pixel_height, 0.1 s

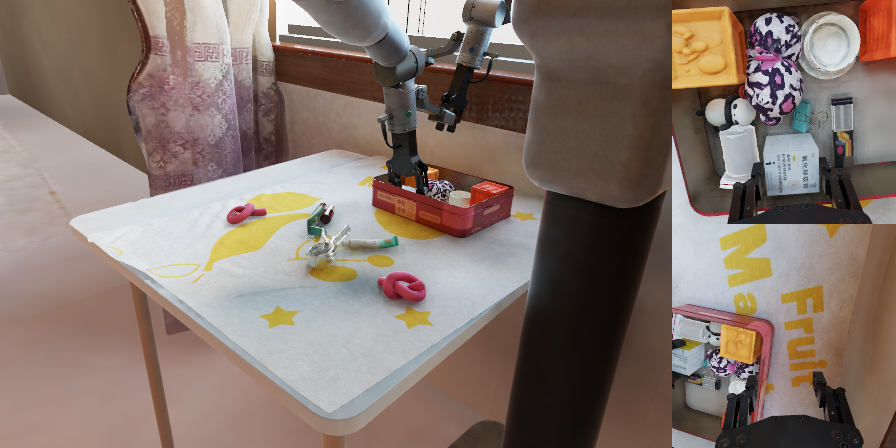R 257 241 1134, -26 96 -9, 59 23 77, 56. L 149 337 945, 15 98 11, 65 -1 -76, 54. Camera 384, 0 40 92, 100 0 0

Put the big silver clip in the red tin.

R446126142500500500501 L409192047500500500508
